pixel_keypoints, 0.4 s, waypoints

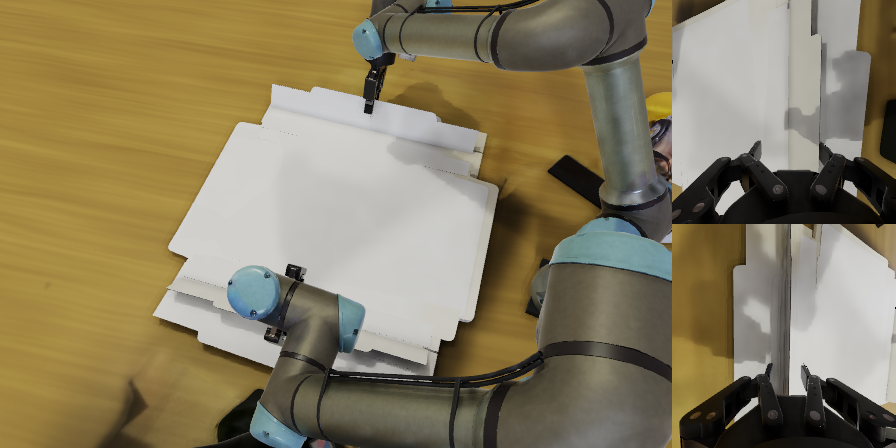R 88 -296 1366, -13 82 56, -27 51 -82, 48. L -84 163 1061, 10 23 97, -29 94 -19, 87. Camera 1070, 0 -53 -85

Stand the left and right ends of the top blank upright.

R543255500537317502532333498 L446611498449662497467578498
